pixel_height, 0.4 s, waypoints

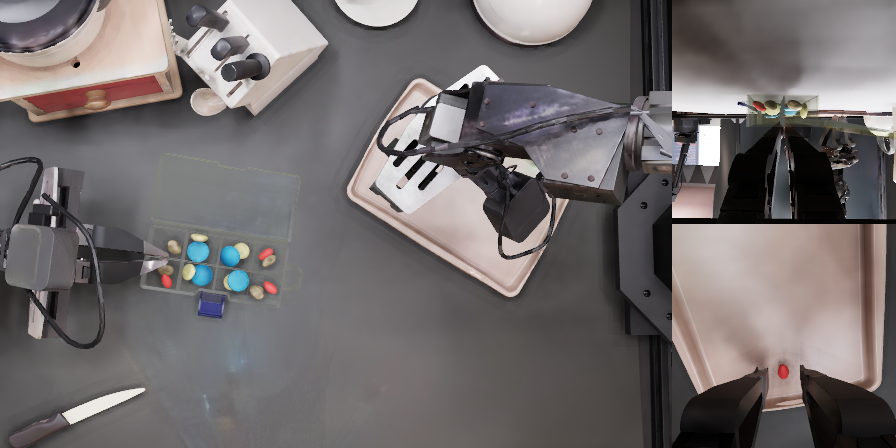R 160 678 108, 1 100 0, -67 0 -74, 22. L -94 665 -3, 90 43 -8, 9 0 100, 0. Camera 702, 12 99 4, 99 -12 0

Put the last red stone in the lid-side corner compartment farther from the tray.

R409150003499501498499 L147256027500499505499
